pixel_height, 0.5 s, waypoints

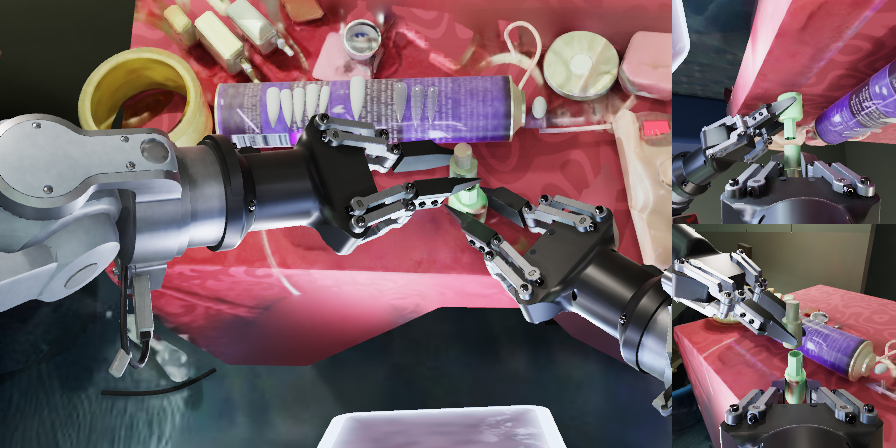R 32 689 289, -65 40 65, 71 0 71, 22. L 29 626 287, 85 45 26, -30 0 95, 18. Camera 704, -9 93 37, 100 10 0

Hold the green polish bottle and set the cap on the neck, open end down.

R465202015500500500478 L470178065500500500482
